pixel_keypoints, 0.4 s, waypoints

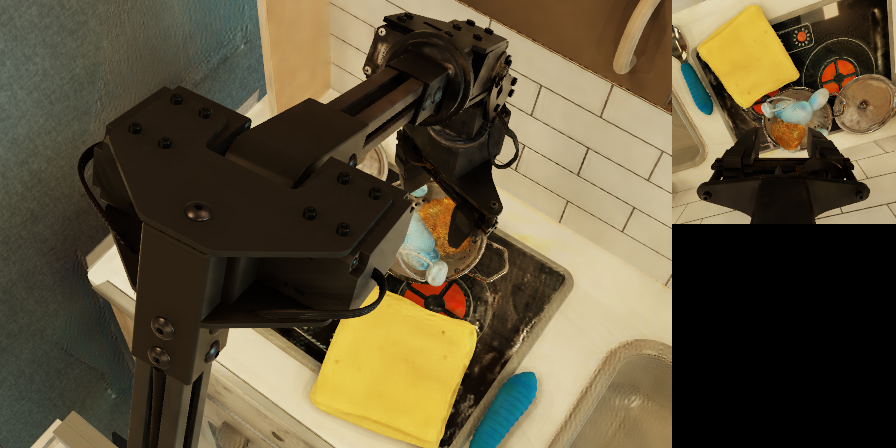R 76 -15 690, -1 51 86, -58 -70 41, 50. Camera 690, 0 -51 -86

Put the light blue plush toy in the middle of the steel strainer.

R616313501626516501569424498
